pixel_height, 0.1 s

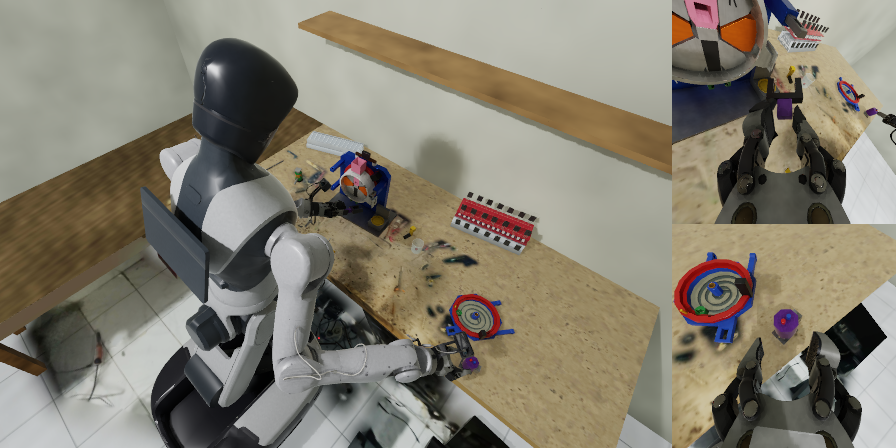R 403 1094 328, 85 51 14, 16 0 -99, 63. L 38 1009 899, 95 25 16, 26 -45 -85, 20. Camera 1164, 0 77 63, 100 0 0

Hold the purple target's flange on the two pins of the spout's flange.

R461362070500500500501 L344211155500500500480
